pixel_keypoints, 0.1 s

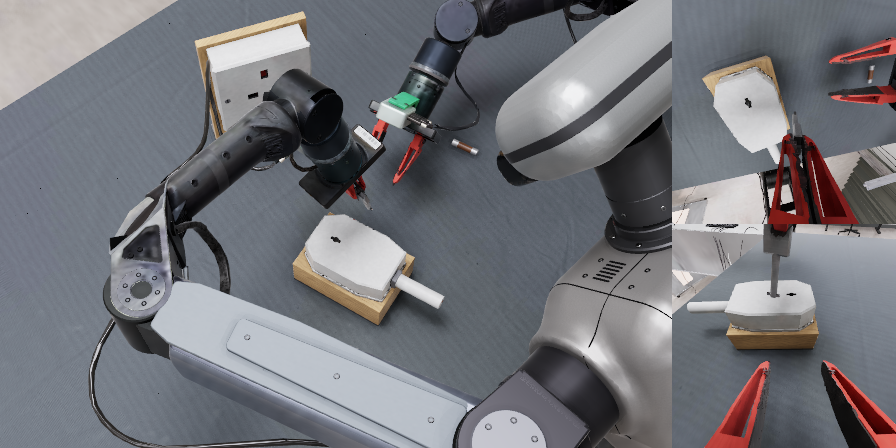R 68 -78 1225, -46 89 8, -85 -46 26, 41. L 29 -45 1119, 27 35 90, 70 -71 6, 6. Camera 1132, 0 -49 -87

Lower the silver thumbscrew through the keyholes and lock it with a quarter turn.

R584311500565436499527406500 L499404504516461505507478502
